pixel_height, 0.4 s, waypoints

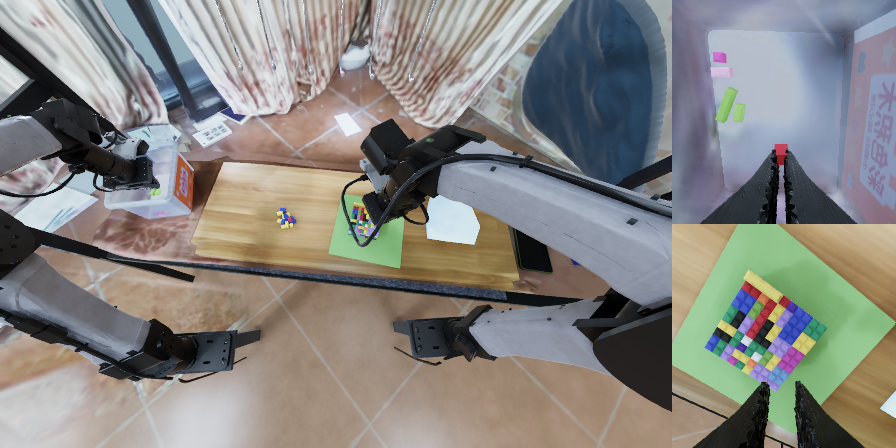R 113 455 226, -6 99 15, 92 -1 39, 19. L -506 506 339, -3 97 24, 98 -1 19, 6. Camera 555, 1 92 40, 100 -2 0

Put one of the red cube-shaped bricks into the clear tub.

R379215099500501501499 L164190012504500502497
